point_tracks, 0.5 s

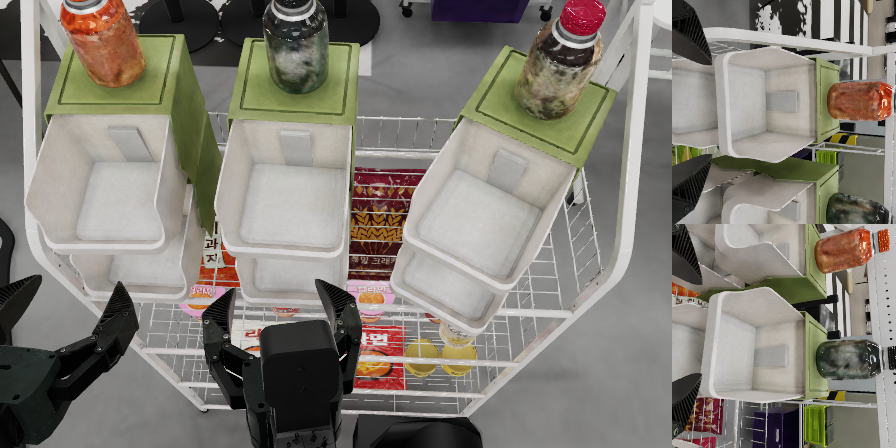R -61 60 589, -19 -59 78, 98 -9 17, 80. L -254 54 593, 10 -60 79, 99 7 -7, 81. Camera 775, 0 -45 -89
0: (290.6, 379.4, 0.495)
1: (224.9, 288.9, 0.581)
2: (324.7, 278.2, 0.598)
10: (20.6, 373.1, 0.497)
11: (131.9, 281.8, 0.589)
12: (35.8, 273.9, 0.596)

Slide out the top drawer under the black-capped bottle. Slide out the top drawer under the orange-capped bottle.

0: (286.8, 414.9, 0.492)
1: (212.8, 315.8, 0.572)
2: (328.2, 301.6, 0.591)
10: (18.5, 407.5, 0.494)
11: (136.6, 307.9, 0.582)
12: (26.9, 298.1, 0.591)
